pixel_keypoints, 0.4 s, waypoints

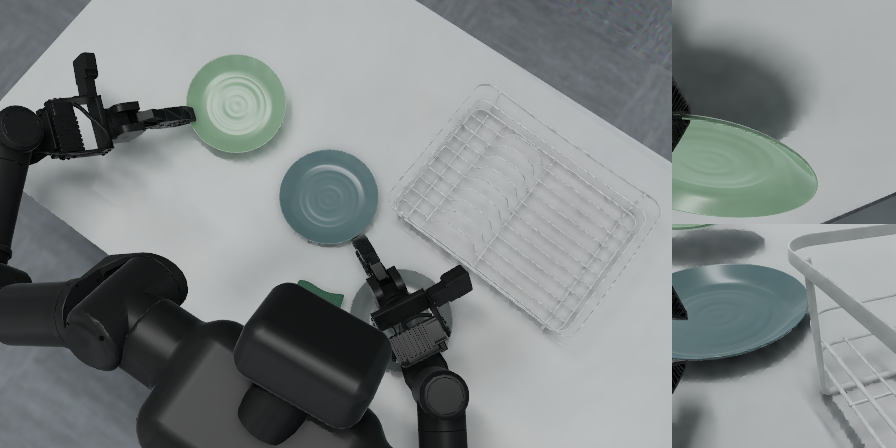R 48 46 1412, -33 -56 76, 29 70 65, 26. L -276 -203 1465, 74 -19 64, 61 -20 -77, 3. Camera 1433, 0 -26 -96

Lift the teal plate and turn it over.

R552600500523523499530553501 L298346493359335493355338491
